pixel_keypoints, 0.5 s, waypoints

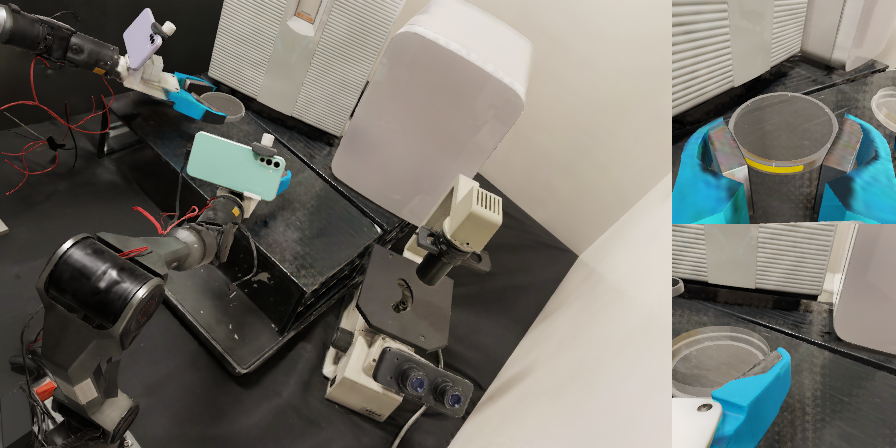R -147 -113 994, 16 -48 86, 91 41 6, 98. L -249 -250 1042, 77 19 60, 32 71 -63, 91. Camera 859, 34 -66 -67

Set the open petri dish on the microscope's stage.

R432492469439434482486482460 L316293520377332546358289524
